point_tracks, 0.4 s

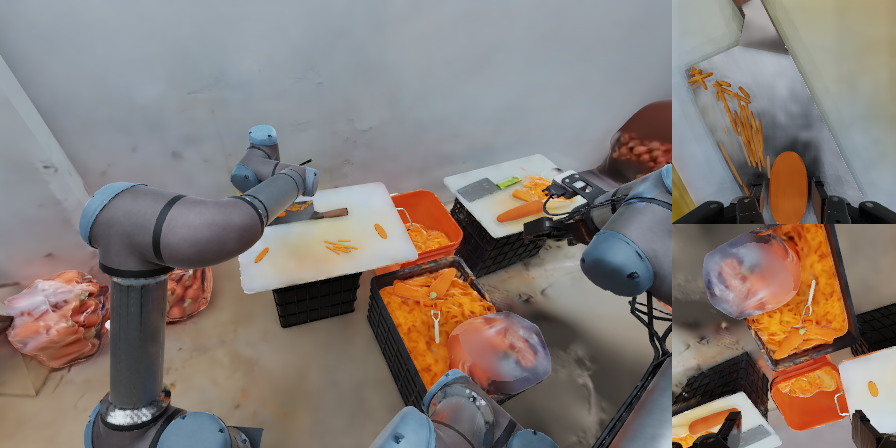R 438 31 724, -4 25 97, -100 -9 -2, 88. L -206 -47 1187, -2 63 77, -26 74 -62, 42. Camera 1326, 3 -67 -74
0: (589.3, 224.4, 0.607)
1: (571.9, 241.1, 0.724)
2: (520.9, 236.4, 0.723)
10: (271.6, 185.0, 1.095)
11: (272.4, 216.9, 1.168)
12: (279.1, 203.9, 1.206)

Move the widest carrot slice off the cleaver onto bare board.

10: (271.6, 185.3, 1.095)
11: (272.5, 217.1, 1.169)
12: (279.1, 204.1, 1.207)
